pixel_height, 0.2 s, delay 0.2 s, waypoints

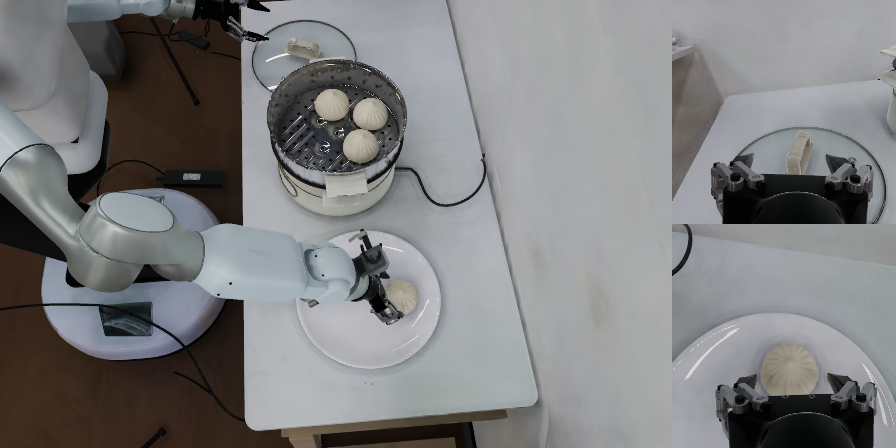R 122 1143 399, 49 86 16, 31 0 -95, 88. L -179 1077 1112, 91 41 6, 2 11 -99, 90. Camera 1190, 0 89 45, 100 0 0

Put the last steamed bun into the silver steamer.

R400297021500500500499
